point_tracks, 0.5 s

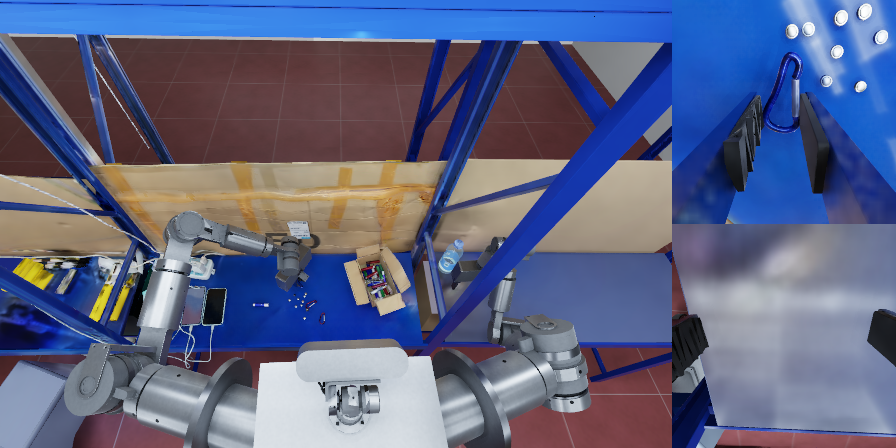R 517 244 1331, -3 59 81, 100 -4 6, 96. L -156 232 1351, -1 57 82, -51 70 -50, 21. Camera 1299, 1 -57 -82
0: (477.4, 271.3, 1.234)
1: (452.1, 286.3, 1.328)
2: (480.5, 284.8, 1.335)
10: (294.4, 267.7, 1.252)
11: (294.2, 285.6, 1.340)
12: (300.0, 277.6, 1.361)

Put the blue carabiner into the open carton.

10: (302.1, 268.0, 1.252)
11: (303.1, 284.8, 1.343)
12: (307.9, 277.3, 1.361)
